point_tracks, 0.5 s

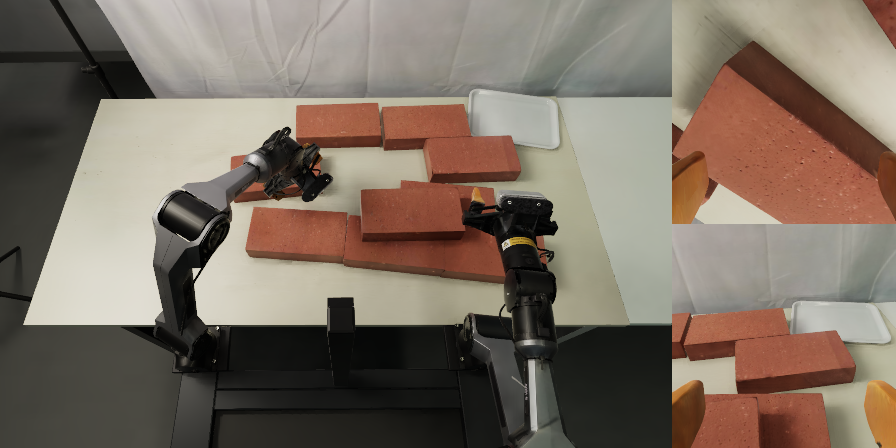R 320 -50 797, 11 -67 73, 99 11 -4, 93. L -101 -115 1026, -1 12 99, -71 70 -9, 96. Camera 952, -1 -46 -89
0: (515.0, 242.0, 0.709)
1: (472.4, 194.9, 0.800)
2: (531.9, 201.4, 0.795)
10: (290.3, 164.8, 0.907)
11: (278.3, 193.8, 1.020)
12: (311.9, 161.5, 1.031)

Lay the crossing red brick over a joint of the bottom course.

0: (516.8, 215.4, 0.718)
1: (470.7, 192.2, 0.832)
2: (527.4, 186.5, 0.816)
10: (307.7, 171.8, 0.876)
11: (307.9, 209.1, 0.983)
12: (326.2, 170.5, 1.000)
